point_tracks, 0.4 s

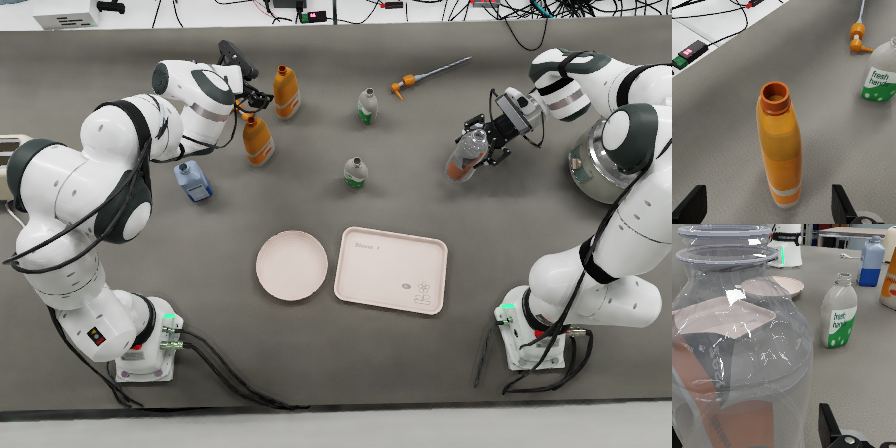R 365 -195 1309, -81 54 21, -49 -83 26, 89. L -208 -381 1293, 50 -20 84, 66 71 -23, 89. Camera 1301, 0 -31 -95
0: (501.7, 130.6, 1.284)
1: (475.1, 170.7, 1.295)
2: (453.6, 140.4, 1.324)
10: (232.6, 85.7, 1.192)
11: (274.3, 100.8, 1.281)
12: (250.1, 75.7, 1.305)

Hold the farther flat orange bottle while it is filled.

0: (502.7, 131.1, 1.277)
1: (470.7, 164.0, 1.298)
2: (459.8, 149.0, 1.312)
10: (232.0, 85.8, 1.187)
11: (274.0, 100.9, 1.275)
12: (249.8, 75.7, 1.300)
